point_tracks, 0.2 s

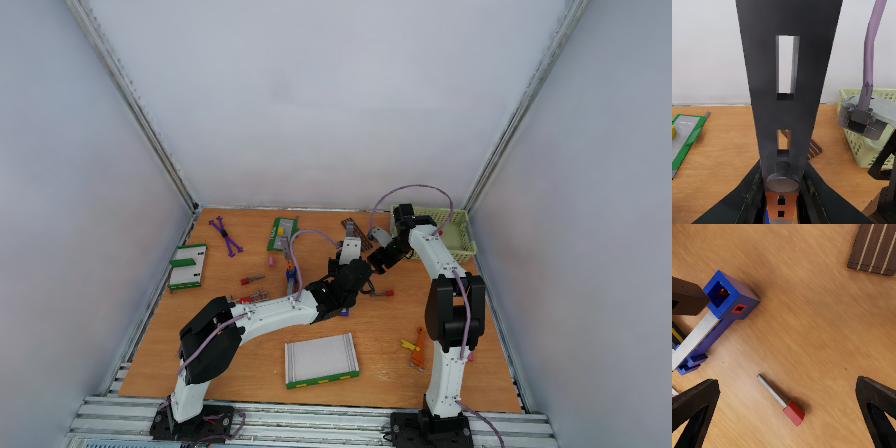R 140 127 912, -38 49 78, 71 -39 59, 91. L 36 76 830, 8 -58 81, 100 7 -5, 18. Camera 895, 0 -63 -77
0: (399.2, 247.1, 0.818)
1: (367.9, 271.2, 0.879)
2: (388.9, 255.1, 0.945)
10: (346.0, 279.1, 0.732)
11: (354.5, 249.9, 0.829)
12: (341.8, 248.9, 0.830)

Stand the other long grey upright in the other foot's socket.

0: (399.2, 247.3, 0.818)
1: (367.9, 271.4, 0.879)
2: (388.9, 255.2, 0.945)
10: (345.8, 279.2, 0.746)
11: (350.2, 249.9, 0.843)
12: (343.6, 249.6, 0.843)
